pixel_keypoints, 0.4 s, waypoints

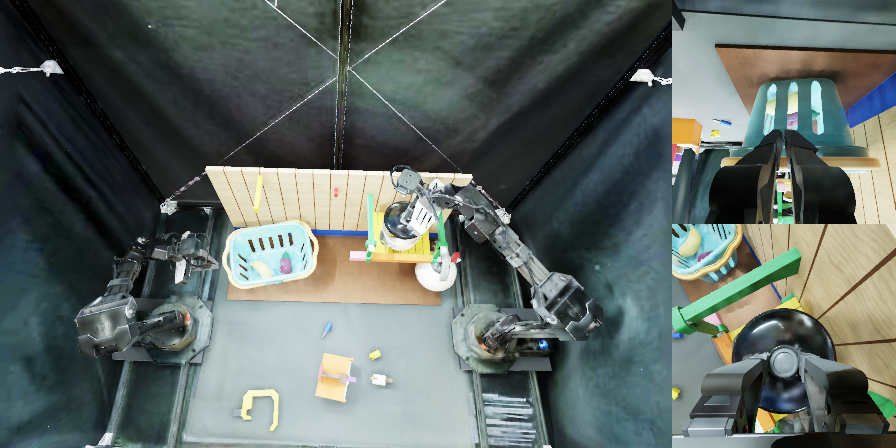R 191 -22 1039, -42 15 89, 52 -77 38, 26. L -368 125 1171, 74 28 61, -3 -90 44, 0. Camera 1228, 2 -44 -90

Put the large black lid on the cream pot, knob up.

R600477499569494504573486495 L341548500380557500379566500
